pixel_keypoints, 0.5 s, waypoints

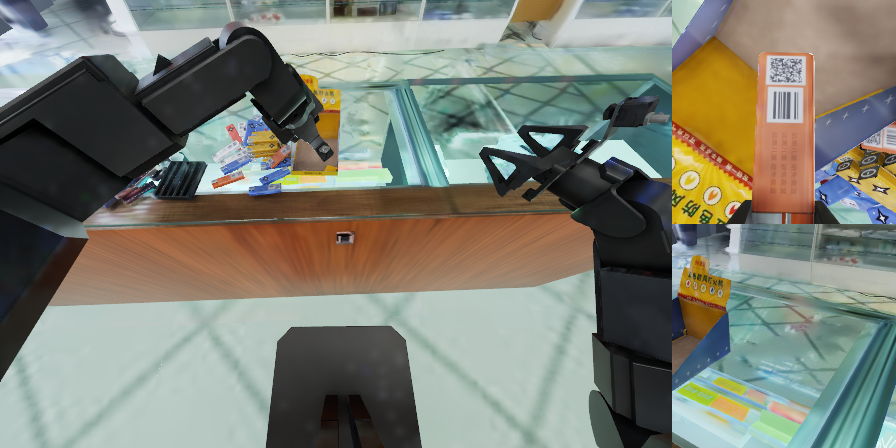R 286 -135 355, -53 -69 49, 85 -46 27, 99. L -77 -220 480, 4 -17 98, -76 63 15, 24. Base. Camera 438, 0 -50 -87

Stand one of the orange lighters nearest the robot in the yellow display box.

R750444500648398502691362498 L477320580478337546491335556 B500500500
